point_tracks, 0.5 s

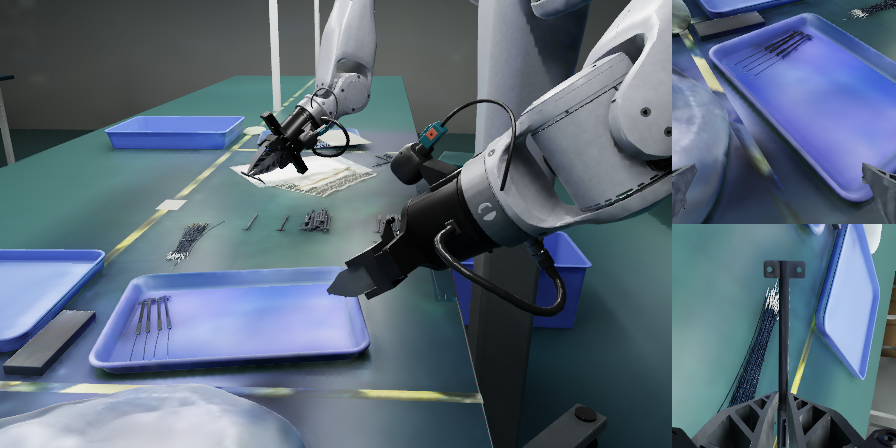R -158 -99 1089, -70 66 -28, -46 -71 -53, 3. L 26 50 556, -65 42 63, 55 -32 77, 83. Camera 398, -1 -94 -34
0: (297.9, 132.9, 1.122)
1: (255.7, 176.4, 1.095)
2: (249.0, 167.0, 1.082)
10: (460.8, 223.8, 0.479)
11: (388.3, 256.3, 0.595)
12: (334.0, 298.4, 0.516)

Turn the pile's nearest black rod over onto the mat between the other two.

0: (309.7, 126.6, 1.095)
1: (267.9, 150.2, 1.014)
2: (266.3, 139.3, 1.006)
